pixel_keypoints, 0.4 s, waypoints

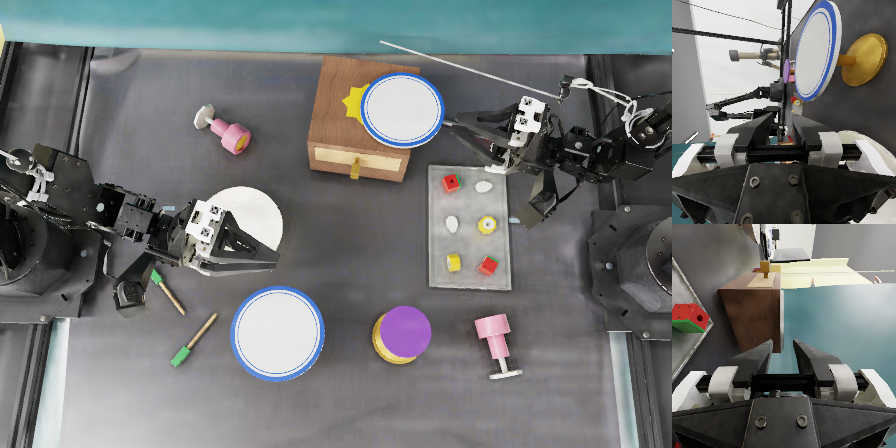R 183 -145 753, -96 -28 9, 0 -30 -96, 29. L -88 48 669, 94 33 9, -21 35 91, 25. Camera 787, -1 -29 -96

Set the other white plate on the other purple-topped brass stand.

R684375504601354502606332508 L344510500431563503435547497
